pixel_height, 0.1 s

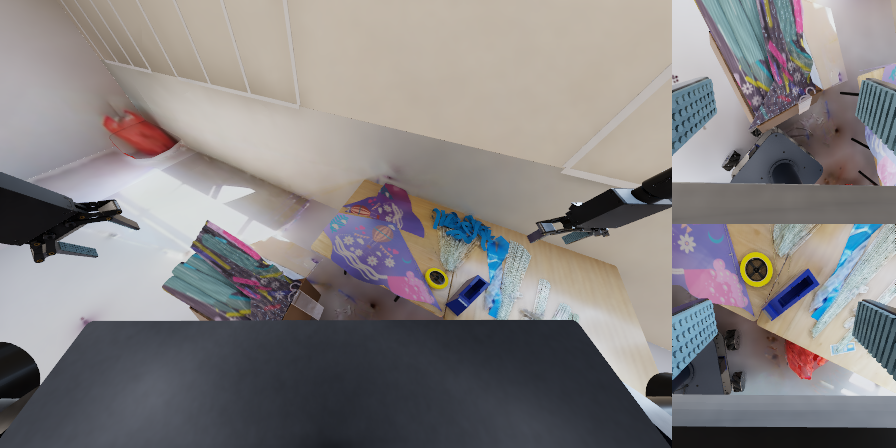R 613 453 311, 4 99 16, 100 -3 -6, 84. L -506 358 249, 2 95 31, 74 -22 64, 84. Base. Camera 968, 0 77 64, 100 0 0

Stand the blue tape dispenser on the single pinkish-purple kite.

R535248464498516502500 L127246585499500500500 B500500500
